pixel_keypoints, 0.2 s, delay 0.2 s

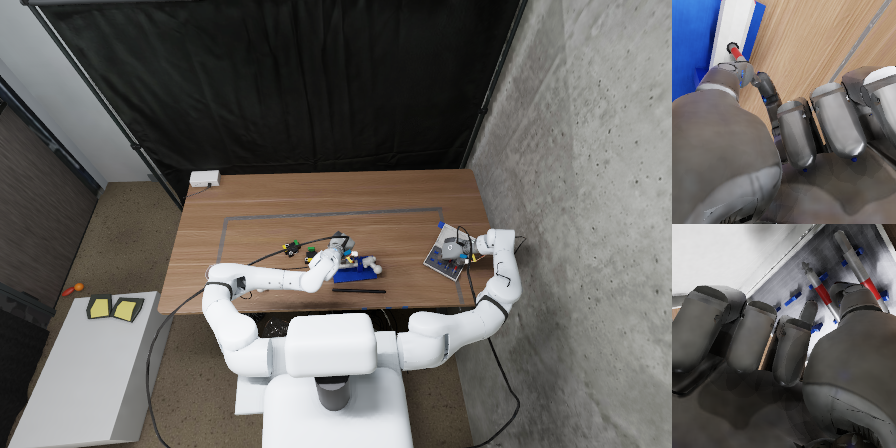R 492 161 1512, 31 32 89, 82 38 -42, 18, tips -59 -150 230, -56 -175 231, -30 -144 134, -9 -147 131, 10 -154 123. L 29 133 1418, -22 46 86, 20 -84 50, 4, tips -55 161 218, -55 175 221, -30 153 127, -9 155 123, 10 161 115. Camera 1392, -1 -54 -84

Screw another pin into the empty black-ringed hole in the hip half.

R612547506610556503615559507t503495498i502505498 L515531500508547498507551502t500500500i500500500
